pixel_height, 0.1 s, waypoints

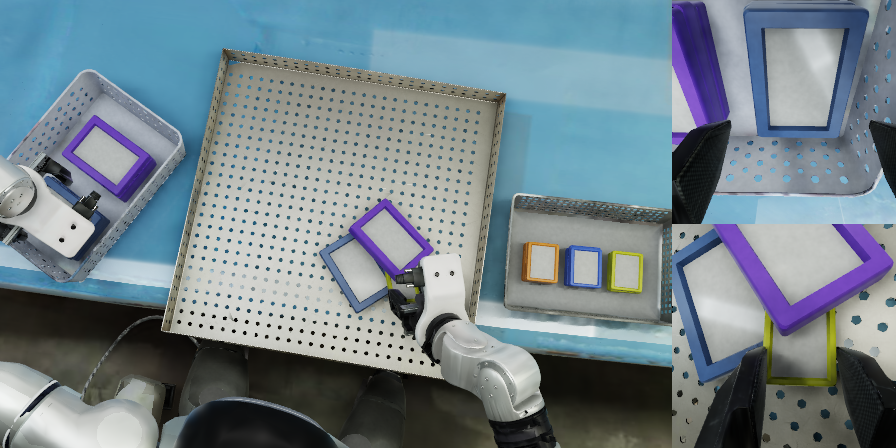R 94 942 92, -32 81 50, 95 28 16, 38. L -371 885 192, -11 99 9, -60 0 -80, 78. Camera 966, 0 98 19, 100 0 0

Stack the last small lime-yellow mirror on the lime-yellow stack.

R406299025500500500483 L045209082500499501500
